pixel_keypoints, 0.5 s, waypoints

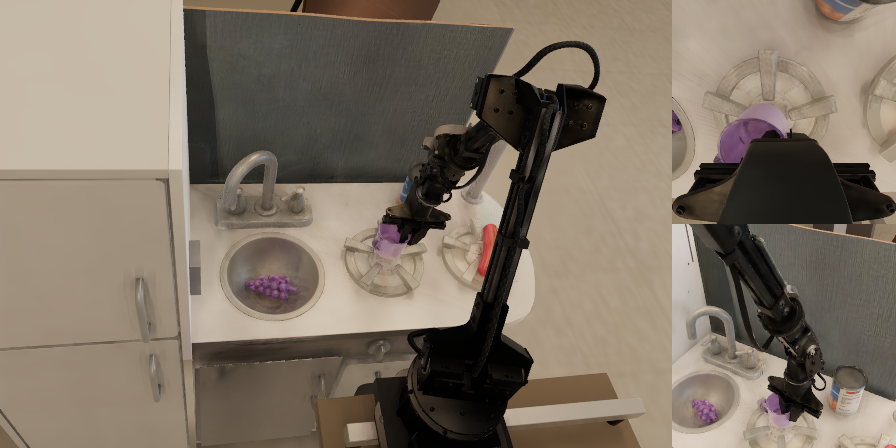R 110 17 896, -23 59 78, 97 9 22, 6. Camera 763, 17 -61 -78

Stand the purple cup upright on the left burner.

R600451504566523504578524503
